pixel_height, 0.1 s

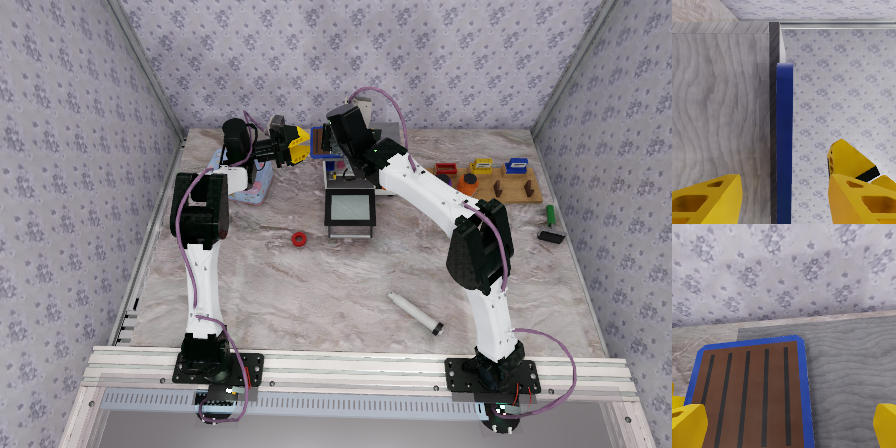R 16 665 669, -8 49 87, 99 15 0, 79. L -97 736 709, 97 1 22, 0 -100 1, 40. Camera 906, -2 85 53, 100 2 0

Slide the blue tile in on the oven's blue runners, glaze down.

R349134241500500500501 L309143169501501500501
